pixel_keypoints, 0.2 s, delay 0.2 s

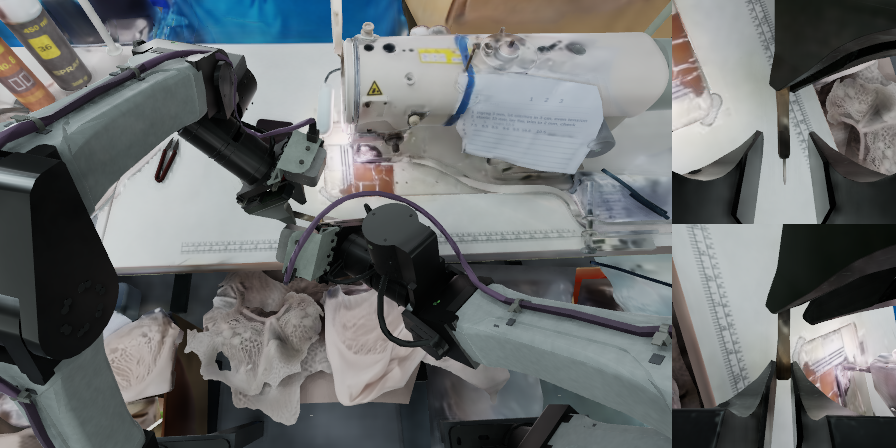R -17 2 553, -70 -36 61, 23 -93 -28, 11. L -61 -24 549, 69 52 51, -32 85 -43, 36. Camera 575, 2 -44 -90

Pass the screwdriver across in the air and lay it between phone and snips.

R550550500488511497491493503 L400420536458507536468466532
